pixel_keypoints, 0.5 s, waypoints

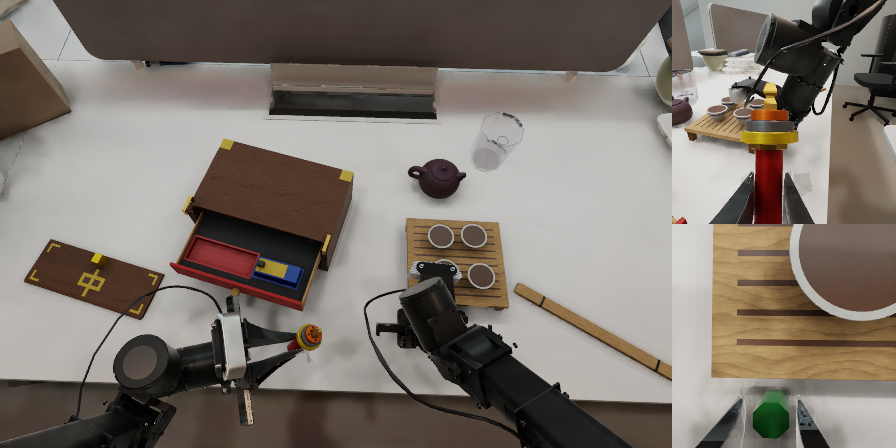R 150 164 729, 2 2 100, 100 4 -2, 32. L -58 167 596, 97 -18 13, 22 88 -43, 16. Camera 750, 0 -44 -90

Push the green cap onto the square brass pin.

R603670500581644500594644501 L371709500460690506457669494
